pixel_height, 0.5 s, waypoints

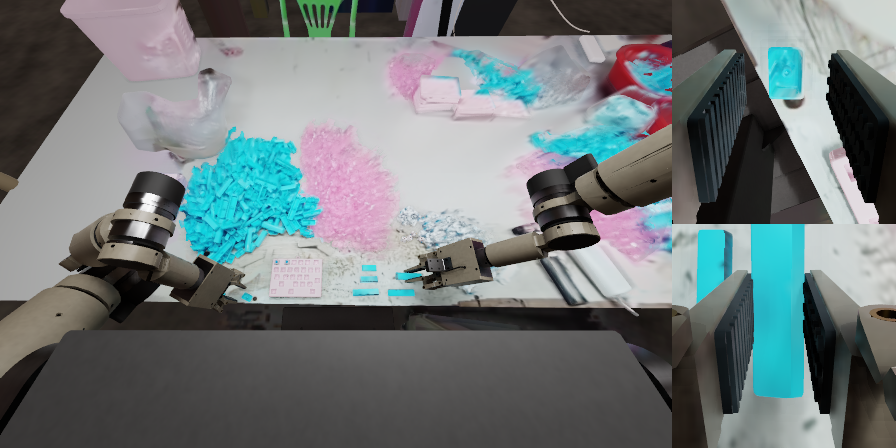R 188 585 118, -48 88 0, -1 0 100, 16. L -248 579 76, 0 100 0, 43 0 90, 29. Base. Head 0 66. Camera 639, -1 91 41, 100 1 0

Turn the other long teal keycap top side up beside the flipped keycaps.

R408277039500500468495 L240294034500500500502 B500500499
